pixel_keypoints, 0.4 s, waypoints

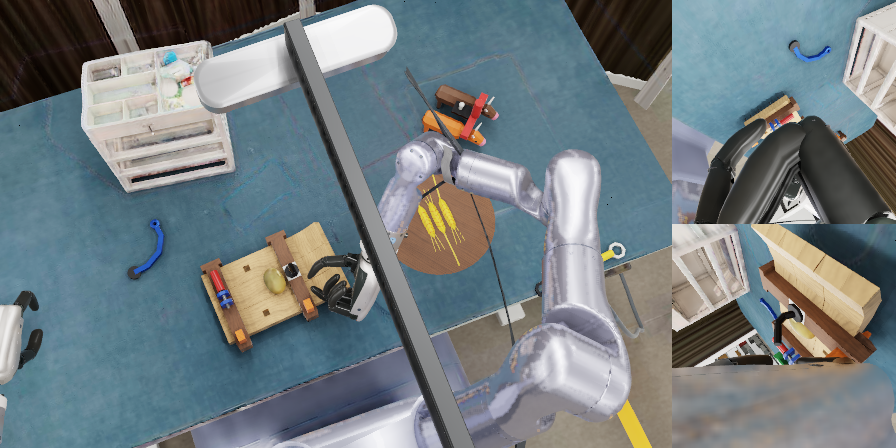R -40 96 1198, -84 -13 52, 20 82 53, 21, tips -12 98 110, -31 113 140, -31 74 86, -43 74 67, -58 71 57. L -442 142 1065, 45 -13 88, -7 -99 -11, 28, tips 20 95 117, 44 115 141, 34 77 77, 47 83 63, 62 81 51. Camera 1262, 0 -35 -94

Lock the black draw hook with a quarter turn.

R534639468480581484483615485t500500500i500500500m500500500 L136676500201617500204669500t500500499i500500500
